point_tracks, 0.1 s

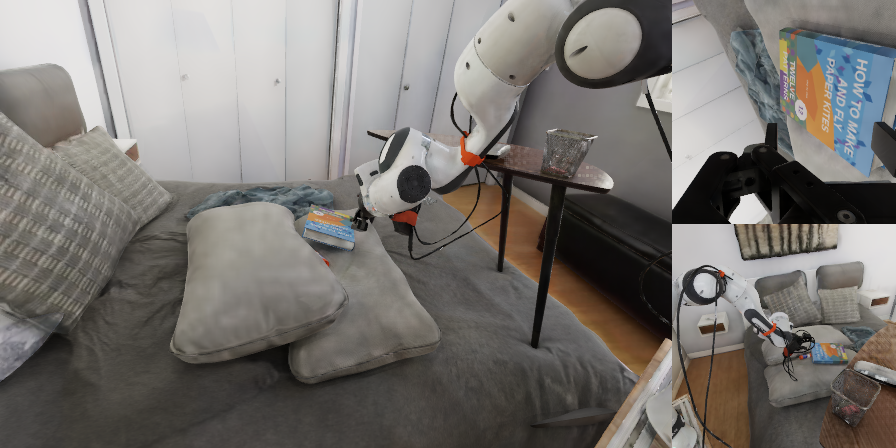R 59 -44 1006, -26 9 96, -29 94 -17, 70. Camera 245, 6 -89 -44
0: (372.6, 202.1, 0.891)
1: (361.6, 193.5, 1.014)
2: (352.6, 223.6, 0.999)

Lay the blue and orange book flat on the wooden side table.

0: (366.2, 215.0, 0.898)
1: (352.9, 204.1, 1.018)
2: (346.1, 234.9, 1.004)
